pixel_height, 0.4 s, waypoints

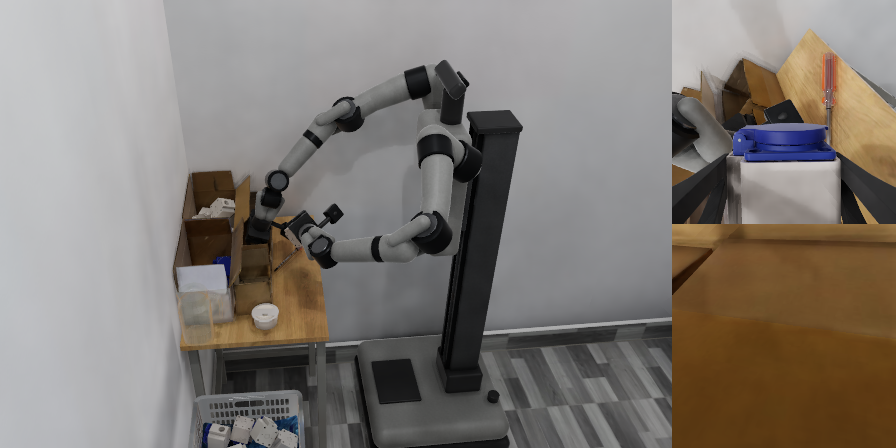R -263 1194 1654, -37 88 29, -2 31 -95, 59. L -91 1064 1529, -19 43 88, 61 76 -24, 64. Camera 1247, 0 56 83, 100 0 0

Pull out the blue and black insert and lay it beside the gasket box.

R255235083498499499501 L302233174513493484460
